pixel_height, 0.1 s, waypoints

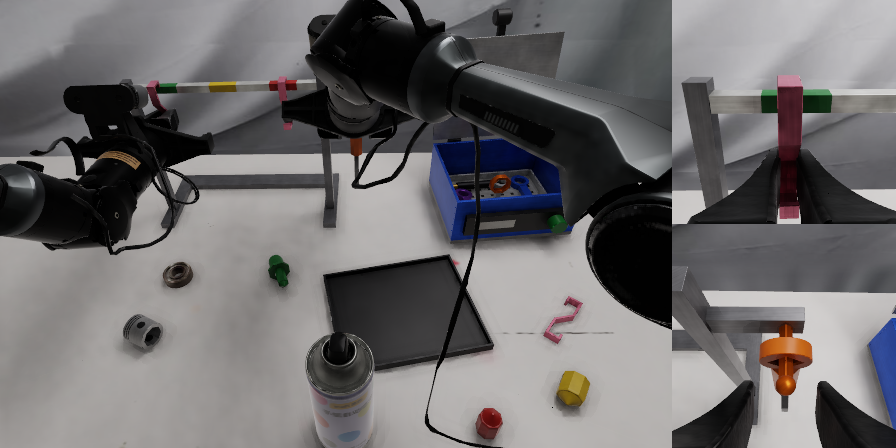R 10 302 508, 2 74 68, 100 1 -5, 34. L -247 296 542, 4 7 100, 100 0 -4, 10. Camera 480, -3 68 73, 100 5 0

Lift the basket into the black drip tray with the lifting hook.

R355129177500500500499 L165119185500500500490
